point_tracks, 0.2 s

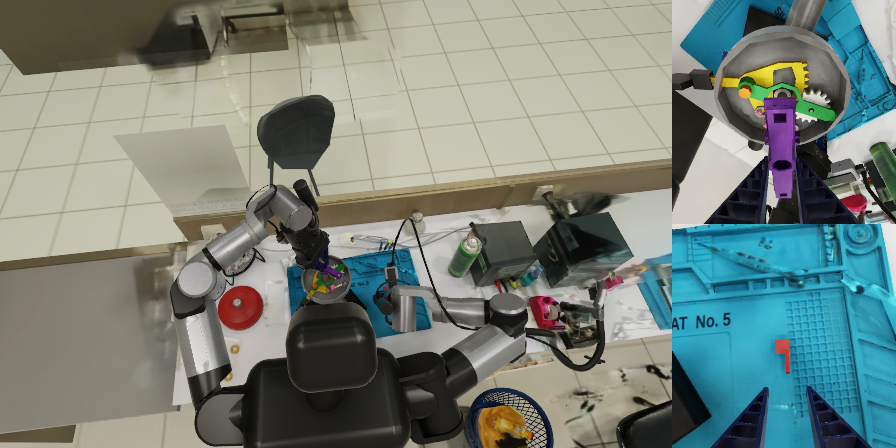R 186 249 1319, -2 1 100, 100 -8 2, 33. L -37 125 1121, 25 59 77, 50 -76 42, 24. Camera 1323, -2 -51 -86
0: (395.5, 302.4, 1.199)
1: (381.8, 296.2, 1.318)
2: (396.8, 294.9, 1.320)
10: (311.4, 244.1, 1.028)
11: (327.4, 260.5, 1.130)
12: (319.9, 272.3, 1.112)

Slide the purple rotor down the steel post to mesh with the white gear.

0: (395.5, 302.4, 1.199)
1: (381.7, 296.3, 1.318)
2: (396.8, 294.9, 1.320)
10: (311.7, 245.9, 1.038)
11: (325.5, 265.2, 1.134)
12: (322.1, 270.6, 1.126)
